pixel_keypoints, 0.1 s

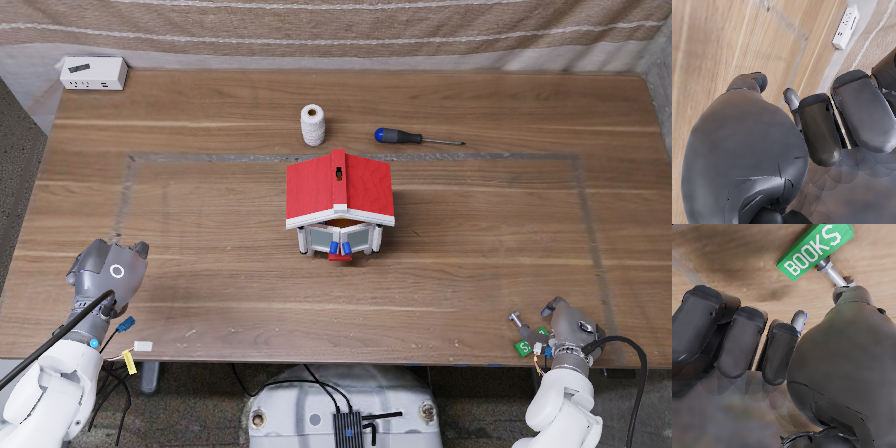R 384 187 1000, -15 15 98, -86 47 -20, 37, tips -37 -142 234, -34 -184 234, -14 -149 134, 6 -152 126, 27 -156 120. L -350 74 880, -39 -2 92, 15 -99 4, 24, tips -40 150 231, -40 180 230, -9 137 133, 10 139 129, 36 142 126. Camera 1037, 0 -43 -90

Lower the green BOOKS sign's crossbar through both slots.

R734649502710634503685659501t500500500i500500500 L296578500296544500292587500t500501500m500500500l500500500
